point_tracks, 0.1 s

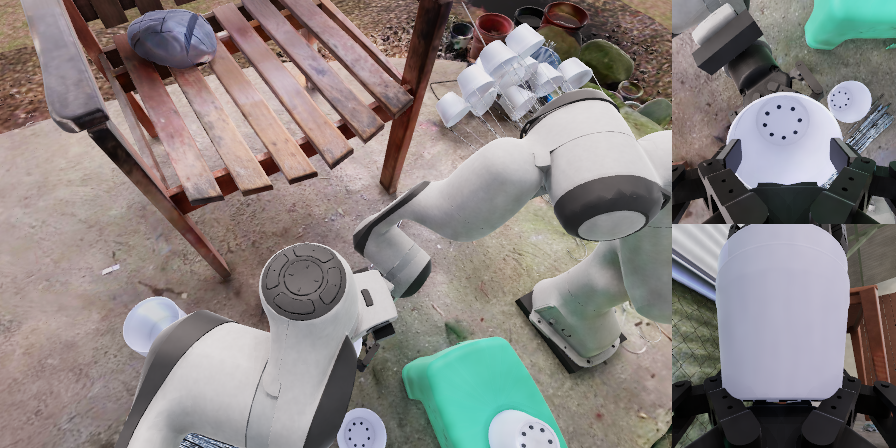R -22 240 655, -51 39 -77, -82 -50 29, 71. L -8 185 596, 5 43 90, 34 84 -42, 79. Camera 969, 0 -48 -88
0: (355.5, 320.1, 0.747)
1: (344.7, 375.8, 0.642)
2: (303.2, 344.5, 0.668)
10: (324.9, 325.8, 0.488)
11: (341.7, 370.5, 0.575)
12: (321.0, 310.5, 0.617)

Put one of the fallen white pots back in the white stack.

0: (355.4, 320.1, 0.748)
1: (344.7, 375.7, 0.642)
2: (303.2, 344.5, 0.668)
10: (323.9, 325.3, 0.482)
11: (341.3, 370.6, 0.569)
12: (320.3, 310.1, 0.611)
